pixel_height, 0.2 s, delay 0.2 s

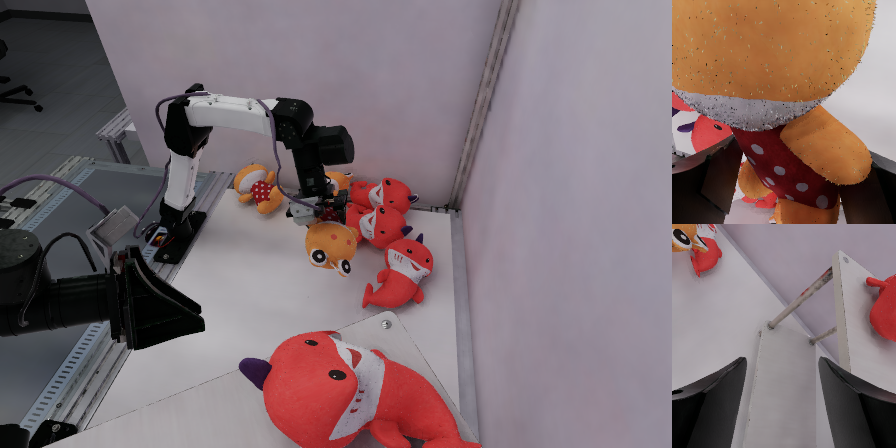R -187 445 296, 91 22 35, 41 -53 -74, 65. L -22 628 655, 19 91 -37, -98 21 2, 74. Camera 807, 0 69 72, 100 0 0

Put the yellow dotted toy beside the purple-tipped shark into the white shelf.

R185300327446444471499 L296231266483546467459
